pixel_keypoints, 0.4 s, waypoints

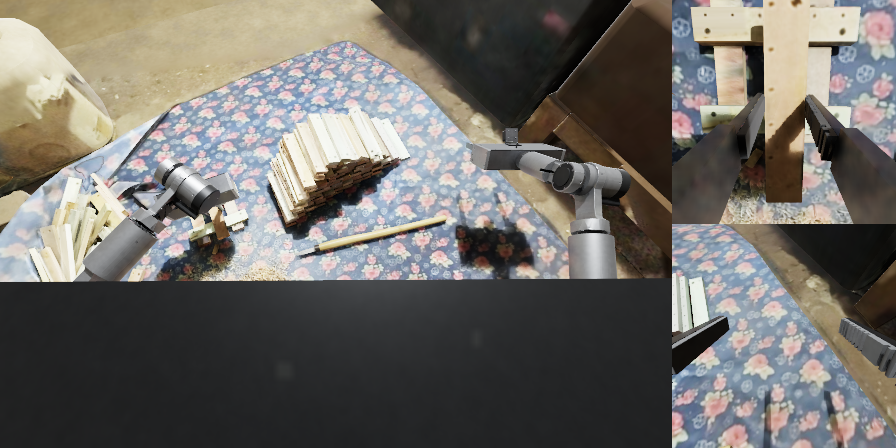R 392 -201 823, 0 -40 92, 100 0 0, 92. L -326 -38 856, -12 17 98, 92 -35 18, 30. Base. Camera 842, 0 -40 -92

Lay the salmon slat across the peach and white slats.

R674399501630383500673383500 L381448545395464536388468542 B500500499
